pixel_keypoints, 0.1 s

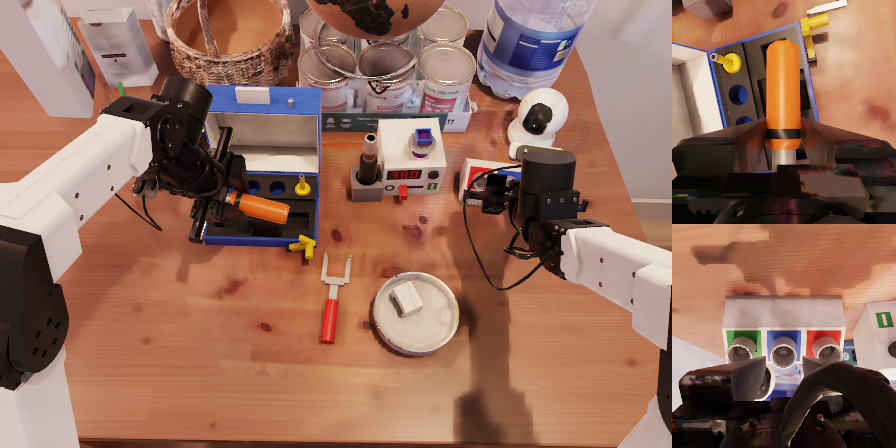R 275 -58 837, 10 -35 93, -99 -13 6, 36. L -140 -31 802, 36 33 87, -23 94 -26, 29. Camera 778, 1 -49 -87

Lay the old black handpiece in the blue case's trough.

R688492466687456471653449471 L348437459382485484396453470
